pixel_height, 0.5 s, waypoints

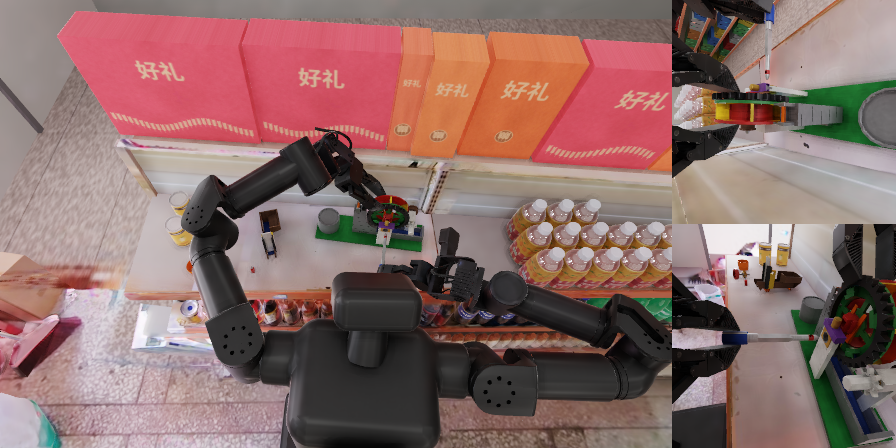R 140 982 449, -64 68 36, 70 71 -11, 18. L 133 903 638, 68 73 -10, 15 1 99, 42. Camera 1088, 1 85 53, 100 -1 0

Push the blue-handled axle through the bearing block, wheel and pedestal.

R383273105500500500486 L379202176500500500489
